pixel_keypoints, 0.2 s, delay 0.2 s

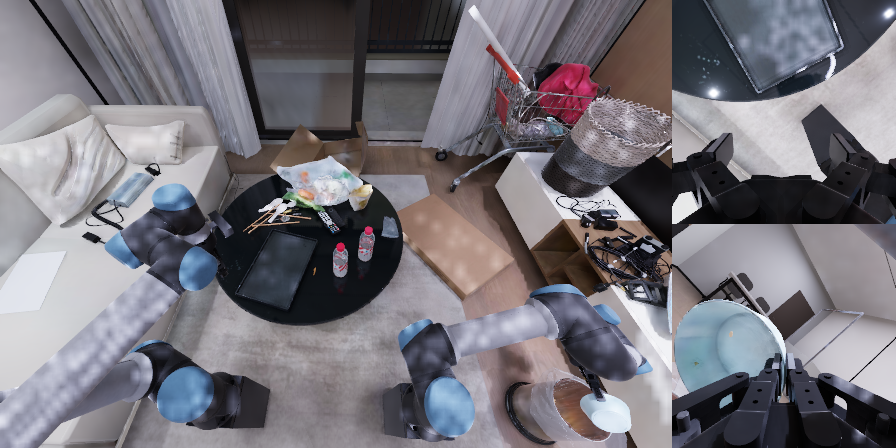R 847 551 815, -29 56 -78, -55 -76 -34, 4. L -369 127 786, -1 66 76, 70 54 -46, 85. Camera 1000, -1 -62 -78

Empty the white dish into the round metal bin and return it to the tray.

R742699510762753503760749507
